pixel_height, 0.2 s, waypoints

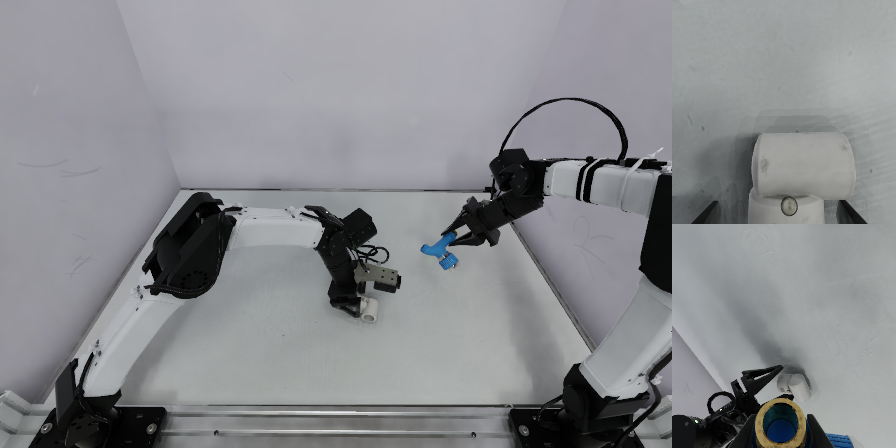R 264 494 537, -61 77 19, 60 60 -53, 27. L 58 629 457, 36 93 -9, -24 0 -97, 67. Camera 653, 1 65 76, 100 -1 0

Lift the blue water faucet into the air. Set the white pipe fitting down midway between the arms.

R449237159500499499473 L358305016498501501501
